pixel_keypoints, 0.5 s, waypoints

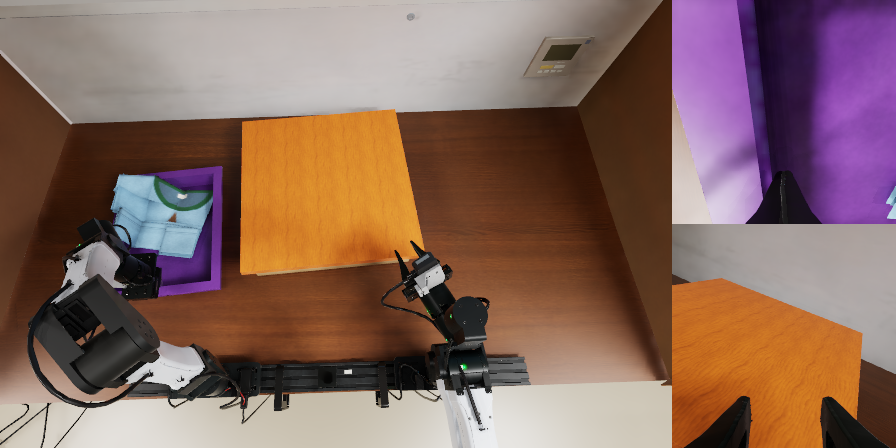R 145 55 759, -46 -79 41, 86 -52 -4, 35. L -433 146 890, 1 37 93, -7 -92 37, 0. Camera 918, -1 -42 -91

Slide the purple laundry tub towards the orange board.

R603616500559549500580531500 L289551468317569471315581471
